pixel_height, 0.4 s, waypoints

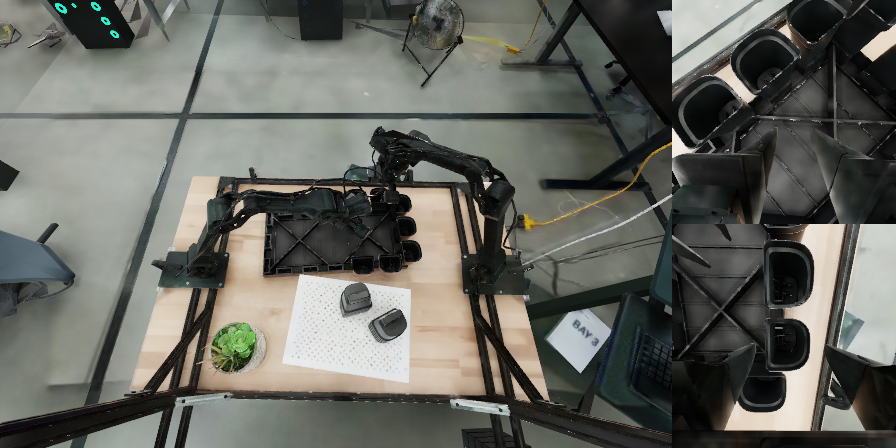R 162 820 527, -20 98 -1, -6 -1 100, 79. L 45 850 423, 28 89 35, 76 1 -64, 37. Camera 941, 0 90 43, 100 0 0

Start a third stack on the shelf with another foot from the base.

R380195090500500500501 L348225051500500500499
